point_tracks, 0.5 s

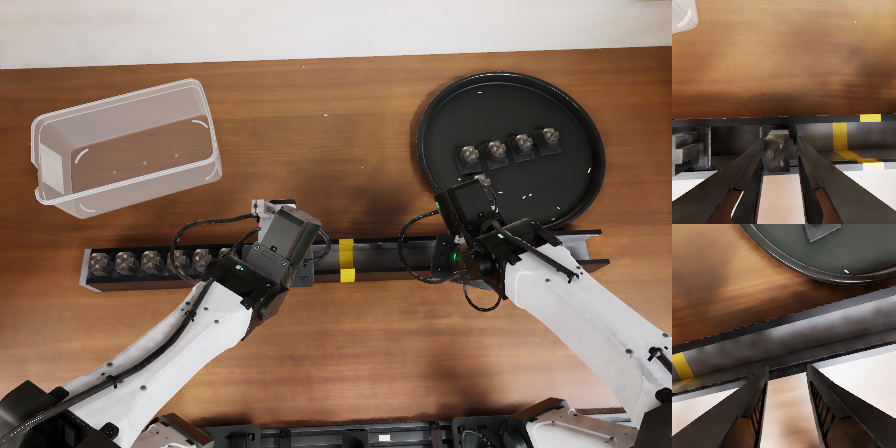R 198 66 746, 5 13 99, 97 21 -8, 42. L -84 51 750, 2 -13 99, 100 -4 -3, 29. Camera 792, -1 -36 -93
0: (474.7, 260.2, 0.627)
1: (437.7, 259.9, 0.749)
2: (475.0, 268.1, 0.744)
10: (273.4, 272.1, 0.631)
11: (299.9, 254.5, 0.750)
12: (270.3, 255.6, 0.751)

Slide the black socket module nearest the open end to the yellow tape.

0: (476.5, 269.8, 0.639)
1: (442.7, 272.6, 0.761)
2: (480.5, 280.6, 0.752)
10: (346.0, 265.5, 0.622)
11: (359.9, 245.4, 0.740)
12: (331.6, 247.5, 0.741)
